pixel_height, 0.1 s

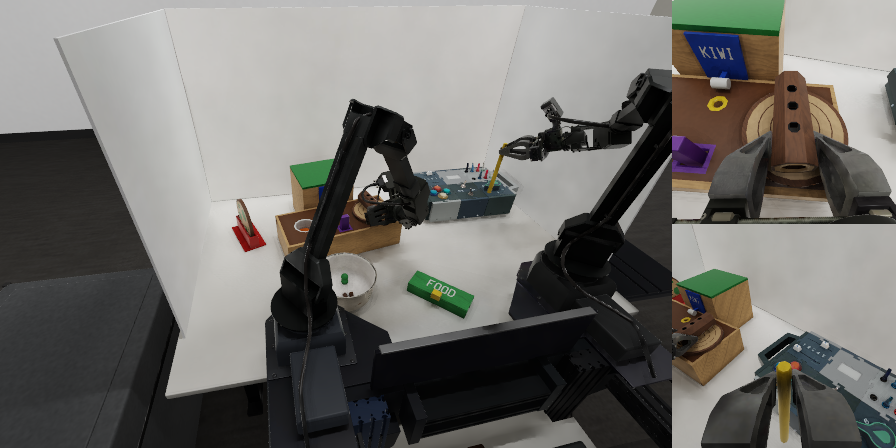R 476 377 867, -73 40 56, 61 0 79, 11. L 124 551 814, -35 50 79, 91 -1 41, 39. Camera 664, 0 59 81, 100 0 0

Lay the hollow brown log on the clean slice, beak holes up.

R504150287500500500489 L378211115500501500461
